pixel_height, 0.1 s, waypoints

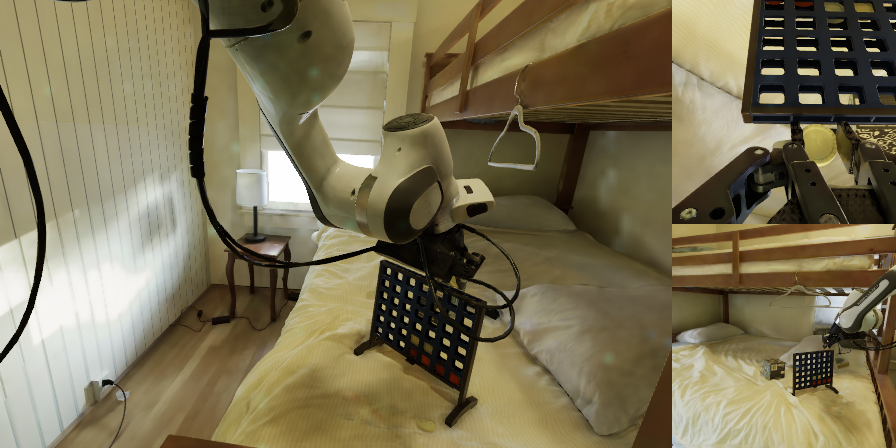R 243 273 581, 44 82 36, -65 1 76, 30. Camera 640, 1 28 96, 100 -4 0

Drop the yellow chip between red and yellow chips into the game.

R456280363501500499470
